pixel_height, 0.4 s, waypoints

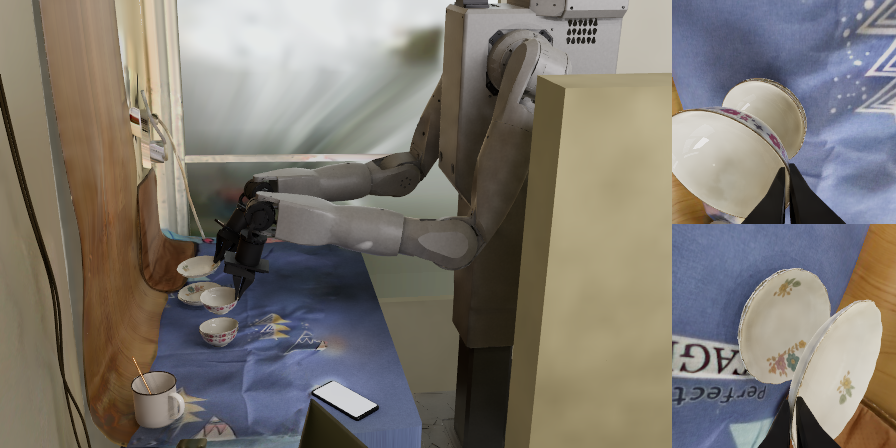R -313 793 1898, -51 80 -31, -69 -60 -41, 4. L -227 773 1633, -27 96 -3, 96 27 9, 3. Base. Camera 892, 0 34 94, 100 0 0

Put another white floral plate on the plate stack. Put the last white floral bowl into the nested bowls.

R216263091500498499496 L236300112500499500497 B500500500
